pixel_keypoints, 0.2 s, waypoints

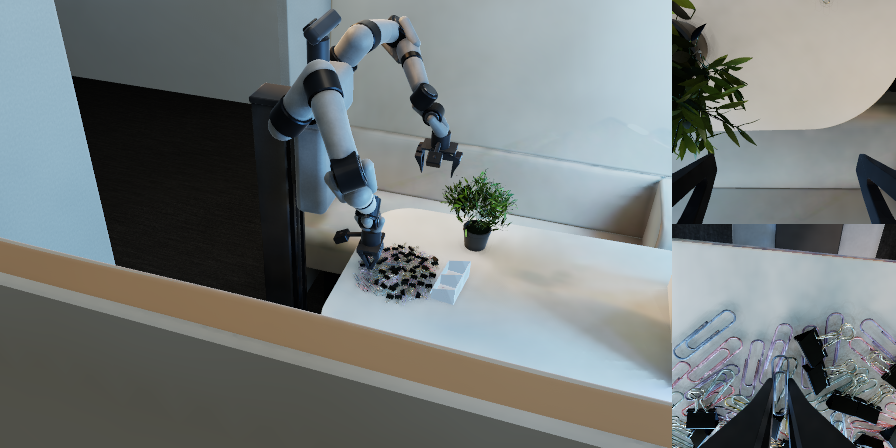R 102 123 1992, 0 82 57, 26 -55 79, 9. L 310 -163 2052, -1 81 59, -95 -19 24, 89. Base. Camera 1248, 0 -83 -56

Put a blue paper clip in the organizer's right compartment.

R536506494535558496536552493 L604370500 B500500500
